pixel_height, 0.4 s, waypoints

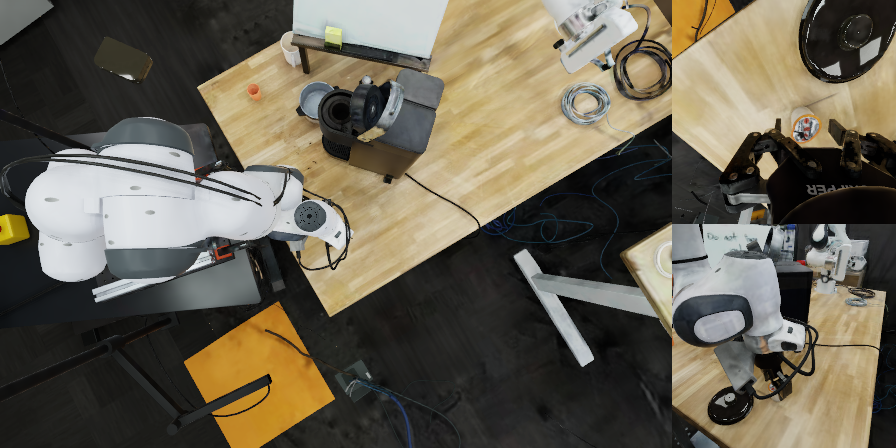R -9 1081 73, 14 99 2, -7 -1 100, 74. Camera 1126, 0 100 7, 100 0 0

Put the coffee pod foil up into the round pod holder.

R335224036500500498496
